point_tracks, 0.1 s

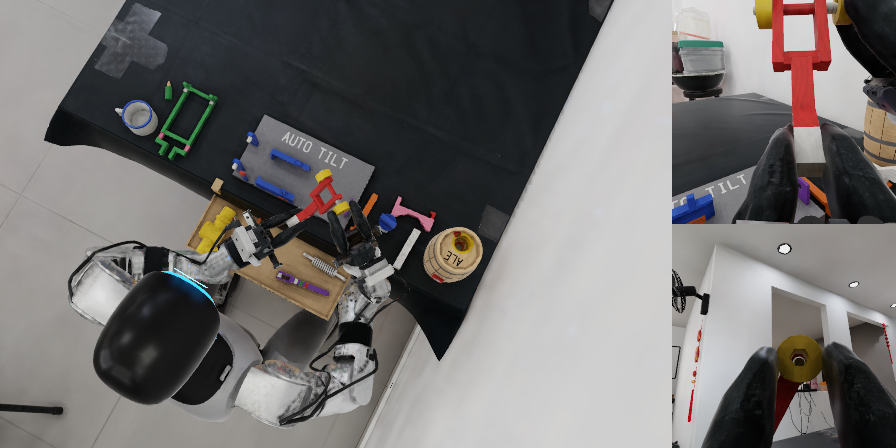R 12 -19 1014, -31 -76 -57, 88 -46 13, 26. L -65 -9 1089, 86 -50 -10, 48 86 -16, 14. Camera 1220, 0 -19 -98
0: (364.7, 266.2, 1.083)
1: (330.6, 218.7, 1.011)
2: (355.7, 205.6, 1.018)
10: (239.4, 253.4, 1.101)
11: (303.1, 227.2, 1.087)
12: (293.7, 210.2, 1.092)

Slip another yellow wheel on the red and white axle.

0: (363.8, 264.9, 1.084)
1: (336.9, 213.2, 1.015)
2: (348.1, 207.4, 1.017)
10: (239.4, 253.4, 1.101)
11: (301.1, 223.7, 1.088)
12: (295.6, 213.7, 1.091)
